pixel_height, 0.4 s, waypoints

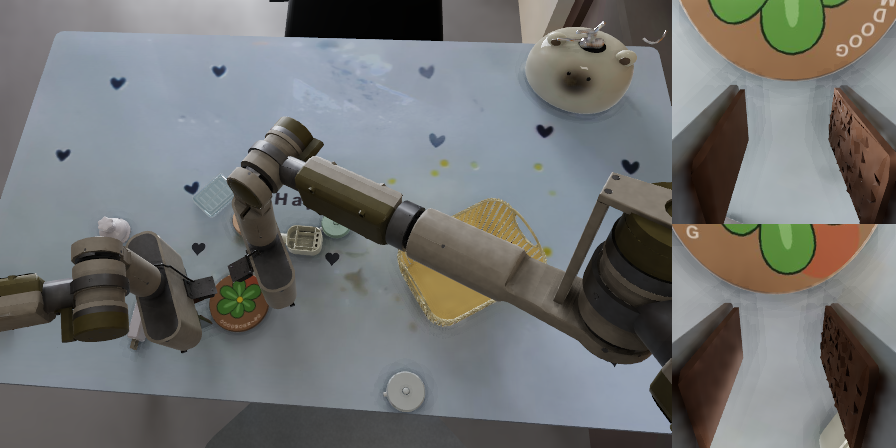R -142 816 252, -7 100 -4, -36 1 93, 35. L -260 821 204, 7 100 3, 35 1 -94, 35. Camera 849, -5 92 39, 100 5 0

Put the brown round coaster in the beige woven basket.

R275285016500501499501 L200314015500500500499
